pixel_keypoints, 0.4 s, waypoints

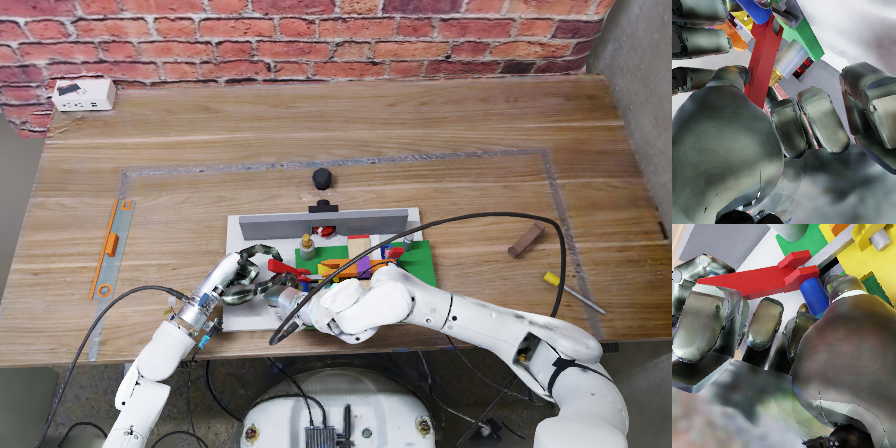R -66 141 1149, 22 -5 97, 96 -16 -23, 25, tips 42 -143 239, 43 -177 239, 32 -140 150, 53 -143 142, 67 -149 120. L -114 91 1116, 99 -7 12, -12 -85 52, 20, tips -5 151 236, -6 184 235, 4 149 142, 22 154 132, 41 162 118. Camera 1123, 0 -48 -88

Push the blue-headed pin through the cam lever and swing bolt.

R450619494456605495480600494 L384575500443560496443574505t500500500i500500500r500500500l500500500
